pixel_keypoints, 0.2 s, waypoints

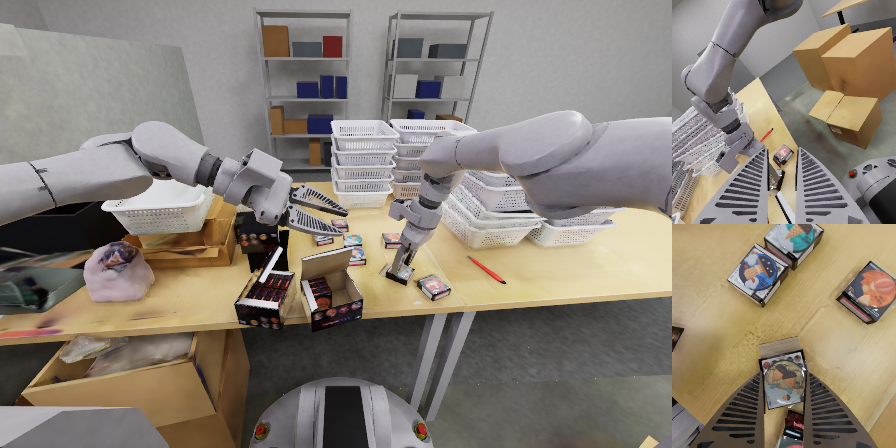R 203 131 841, -14 78 62, 73 -34 59, 53. L 5 -4 549, 89 35 29, -20 88 -43, 36. Base. Camera 581, 1 -86 -51

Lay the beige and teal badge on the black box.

R577519500556573491574553508 L447464500500514502505482497
